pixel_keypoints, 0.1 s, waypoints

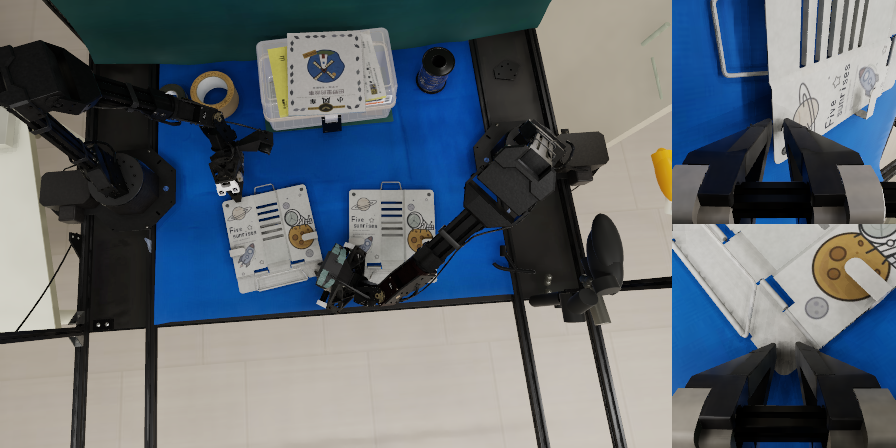R -39 106 924, -68 -17 72, 43 -88 20, 13. L -237 -66 951, 14 75 65, 15 63 -76, 7. Camera 941, 0 -21 -98

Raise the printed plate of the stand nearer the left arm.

R519588506482573508487559506 L379390427397459443396451437
